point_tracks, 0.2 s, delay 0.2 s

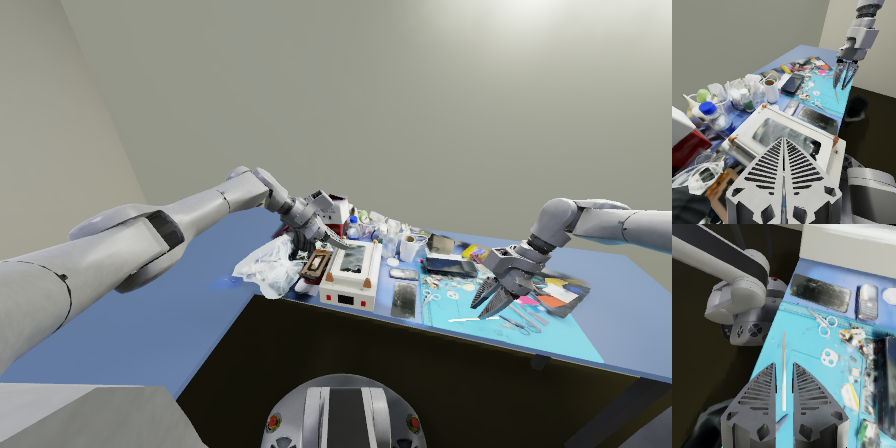R 424 255 730, -34 82 46, -7 -51 86, 29. L 29 73 814, 68 51 53, 29 48 -83, 0. Base. Camera 630, 0 -86 -51
0: (505.9, 281.3, 0.675)
1: (484.1, 317.1, 0.709)
2: (474.7, 303.7, 0.751)
10: (318.6, 228.1, 0.750)
11: (345.6, 247.9, 0.805)
12: (343.7, 244.6, 0.822)
base: (0.000, 0.000, 0.000)

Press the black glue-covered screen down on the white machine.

0: (502.4, 284.2, 0.682)
1: (481.1, 319.6, 0.716)
2: (471.8, 306.1, 0.758)
10: (324.3, 231.8, 0.763)
11: (350.6, 251.1, 0.818)
12: (348.6, 247.7, 0.834)
base: (0.000, 0.000, -0.001)
